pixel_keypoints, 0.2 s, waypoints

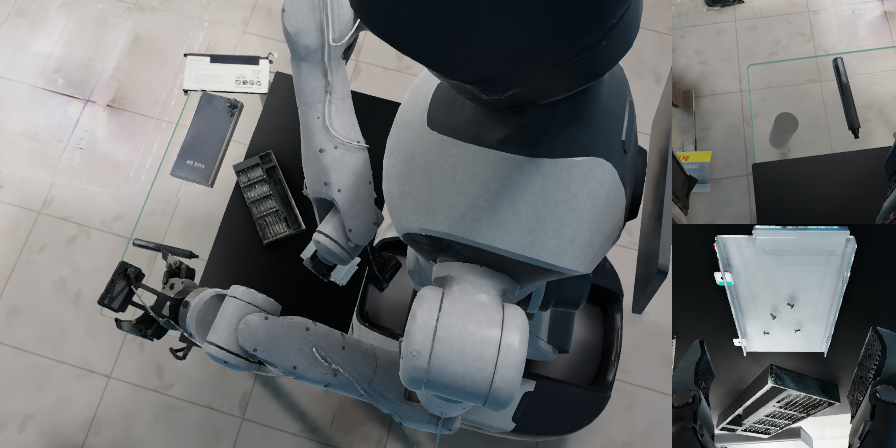R -11 57 1118, -11 20 97, -59 78 -23, 92. L -314 107 920, -77 -14 63, 38 -88 27, 121. Camera 1128, 0 -28 -96

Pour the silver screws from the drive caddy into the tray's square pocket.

R501528512512509511478578511
